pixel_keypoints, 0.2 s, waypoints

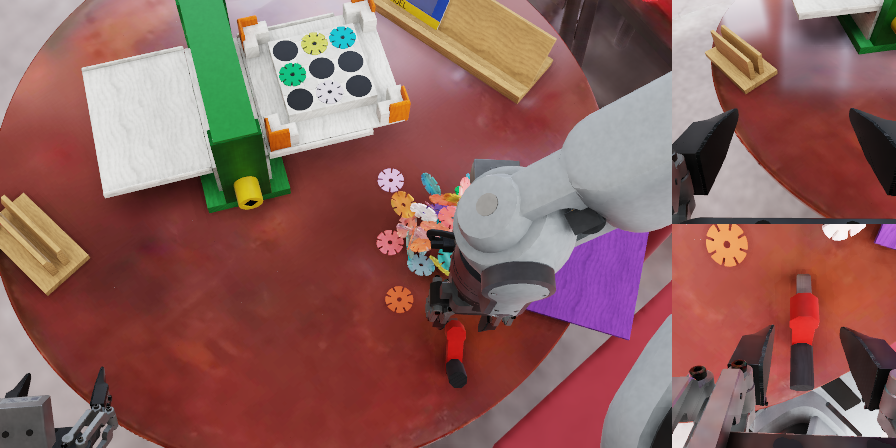R 142 116 933, -1 40 92, 100 5 -1, 44. L -274 155 826, -8 -56 83, 100 -8 4, 74. Camera 971, 0 -41 -91

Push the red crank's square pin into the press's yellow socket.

R637611523596657521644660521 L204864500276722500186734500
